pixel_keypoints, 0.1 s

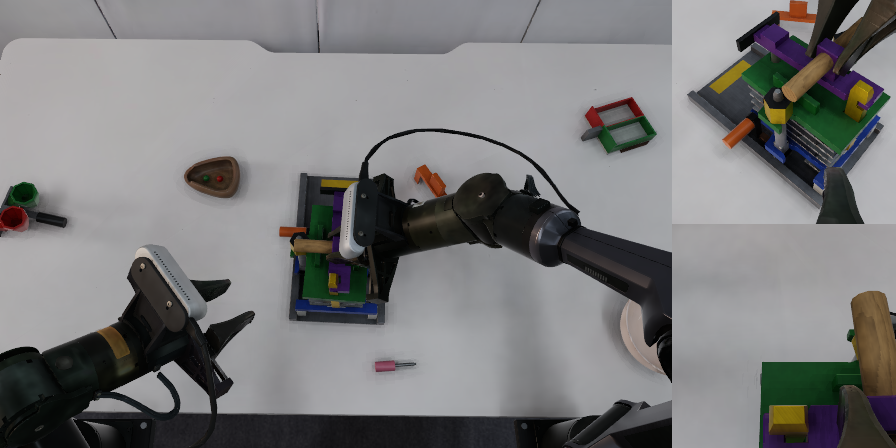R 3 30 725, -72 21 66, 8 -92 38, 24. L -119 91 615, 63 -24 74, 64 71 -31, 40. Camera 858, 0 -38 -92

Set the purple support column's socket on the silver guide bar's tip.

R573509499499544506502523494 L300684500412652499379588501
